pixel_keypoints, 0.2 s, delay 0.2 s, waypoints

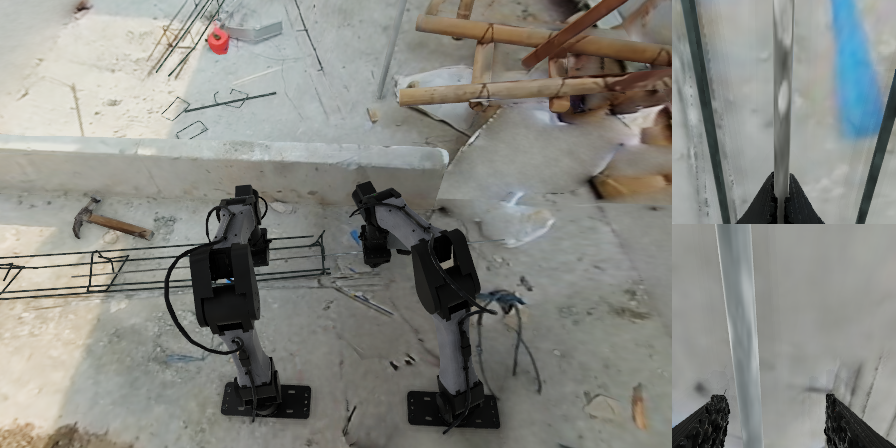R 101 91 1062, 0 54 84, 9 84 -54, 49. L -201 101 1033, 2 53 85, -10 -84 53, 4. Camera 968, -1 -54 -84

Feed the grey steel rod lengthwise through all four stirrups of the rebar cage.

R542513501535529503539566500 L396527502407557500406565504
